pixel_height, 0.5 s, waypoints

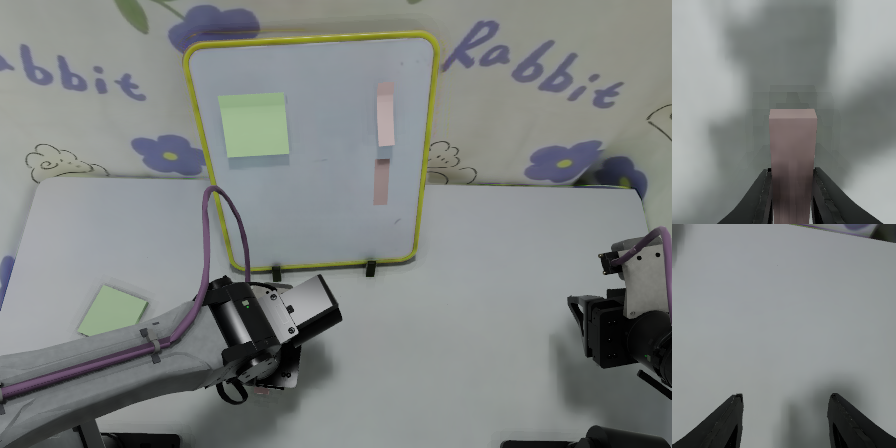R 315 574 136, -9 81 58, 99 -1 16, 43. L -98 676 72, -3 100 -2, 99 3 -10, 19. Camera 728, 0 92 38, 100 0 0

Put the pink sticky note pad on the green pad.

R595301155500500500501 L126319064502525496494
